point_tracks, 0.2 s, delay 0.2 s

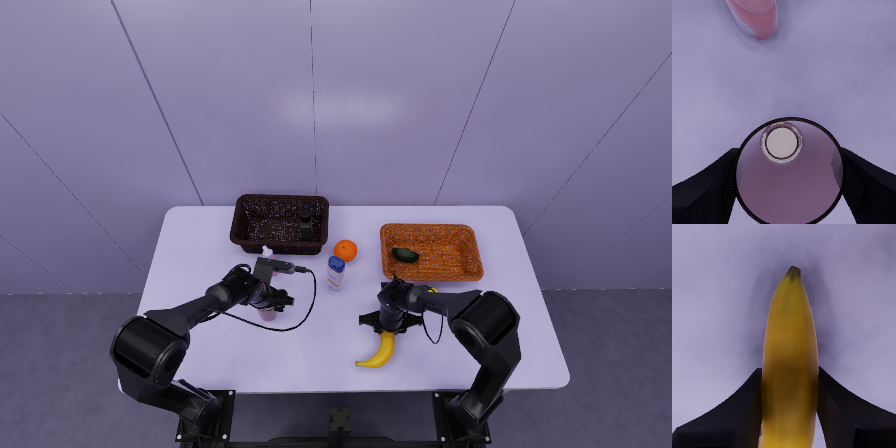R 142 293 1048, 0 58 82, 100 2 -2, 34. L -187 208 1024, 0 36 93, 98 16 -6, 68. Camera 1057, 2 -56 -83
0: (392.5, 313.0, 0.950)
1: (377.6, 329.4, 1.048)
2: (397.1, 329.8, 1.047)
10: (258.4, 292.4, 0.912)
11: (282.8, 303.6, 1.022)
12: (251.2, 297.8, 1.027)

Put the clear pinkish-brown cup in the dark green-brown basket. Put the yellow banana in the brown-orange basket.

0: (393.0, 307.5, 0.926)
1: (382.9, 324.3, 1.025)
2: (390.3, 324.4, 1.025)
10: (256.8, 286.8, 0.886)
11: (275.3, 296.5, 0.997)
12: (257.9, 293.3, 1.001)
